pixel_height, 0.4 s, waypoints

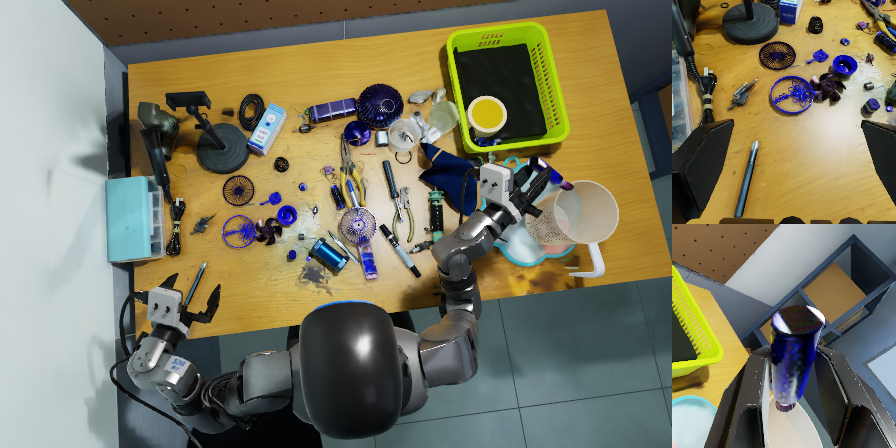R 357 676 207, 69 -5 73, 47 -74 -49, 25. L -265 769 11, 22 56 80, 97 -4 -24, 82. Camera 941, 0 99 16, 100 0 0

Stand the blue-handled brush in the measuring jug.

R573171282525539527475 L196284171
